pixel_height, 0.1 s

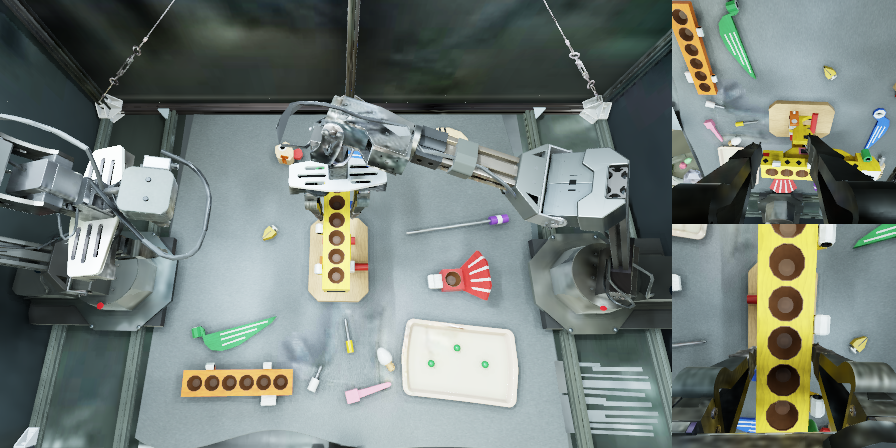R -1 646 235, 0 98 -22, -100 -1 -2, 46. L -240 502 152, 32 95 -1, -2 2 100, 32. Camera 828, 0 95 32, 100 0 0

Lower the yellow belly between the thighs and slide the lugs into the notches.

R340216182498500499454 L161239317501502502501
